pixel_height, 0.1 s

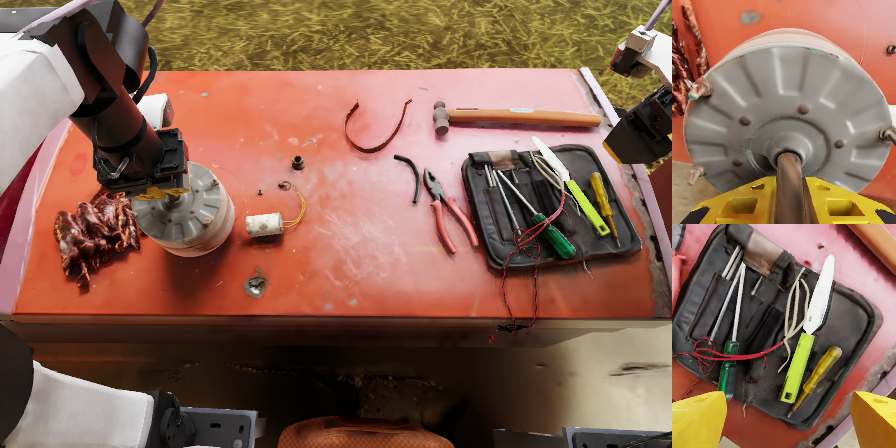R 369 424 323, -19 96 22, 78 1 62, 63. L -235 464 272, -3 100 5, 98 2 19, 13. Camera 613, -2 91 42, 100 2 0

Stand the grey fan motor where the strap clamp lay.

R630133188500500500501 L157159192517500501487
